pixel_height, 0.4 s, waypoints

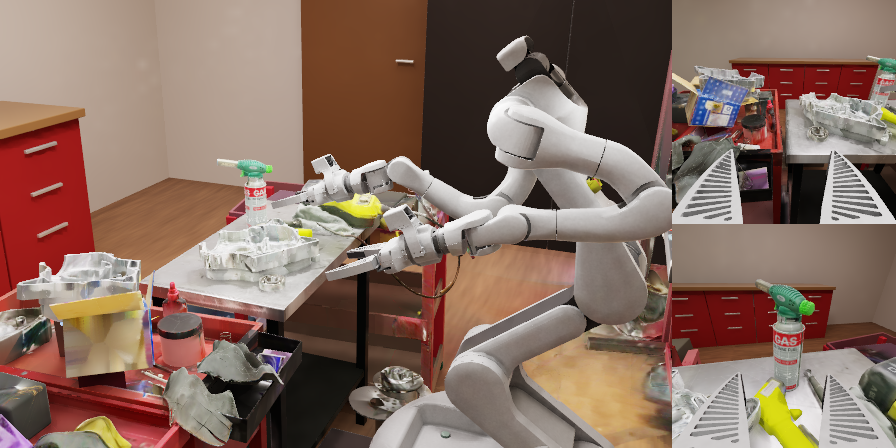R -146 667 2036, -77 37 52, 56 0 83, 105. L 12 650 1507, -86 37 35, 37 -1 93, 119. Camera 797, 0 34 94, 100 0 0

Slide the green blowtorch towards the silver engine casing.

R270199129500506500501
